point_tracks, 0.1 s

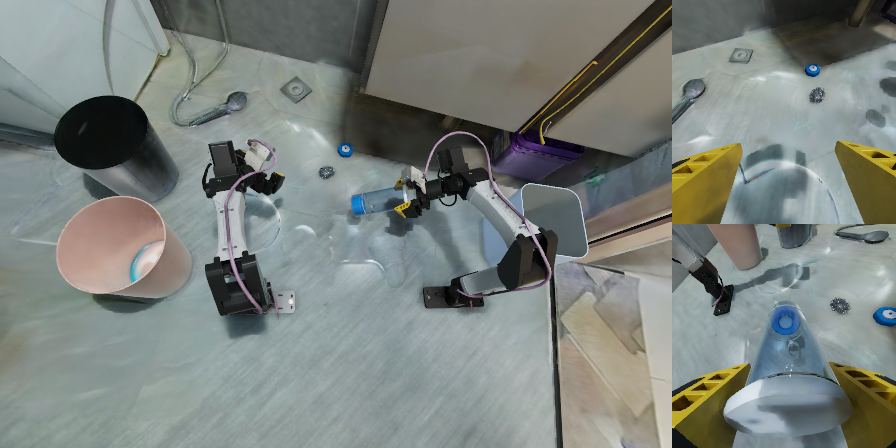R 189 -78 972, -87 19 46, 8 -86 50, 74. L -208 -167 947, 35 -37 86, 83 54 -11, 93. Camera 1045, 10 -34 -93
0: (438.2, 188.7, 0.917)
1: (398.6, 211.2, 0.949)
2: (397.9, 186.0, 0.996)
10: (241.0, 177.7, 0.844)
11: (281.2, 177.9, 0.941)
12: (250.3, 157.8, 0.953)

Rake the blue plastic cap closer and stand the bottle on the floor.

0: (436.5, 200.8, 0.890)
1: (398.4, 222.9, 0.941)
2: (399.2, 204.3, 0.981)
10: (241.0, 177.8, 0.844)
11: (281.4, 178.0, 0.941)
12: (250.3, 157.8, 0.953)
